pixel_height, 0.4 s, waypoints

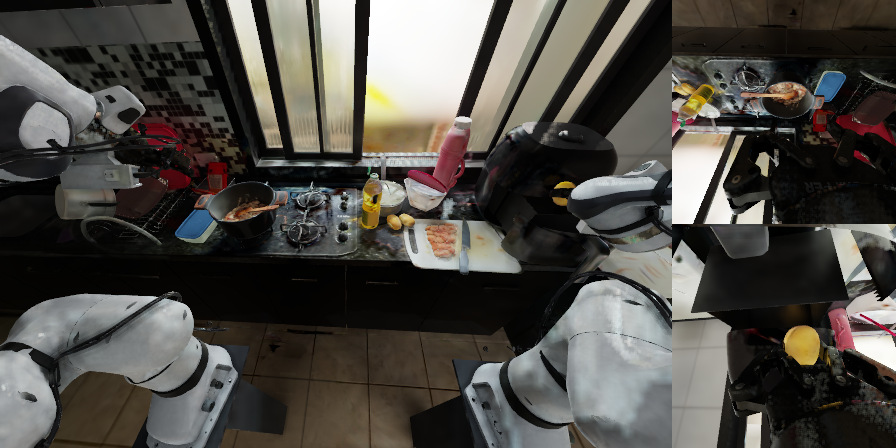R 711 473 571, 13 61 78, -99 0 17, 55. L -420 304 488, 5 86 51, -100 3 4, 87. Camera 717, -3 71 70, 100 4 0

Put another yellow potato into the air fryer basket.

R563199223501500501460
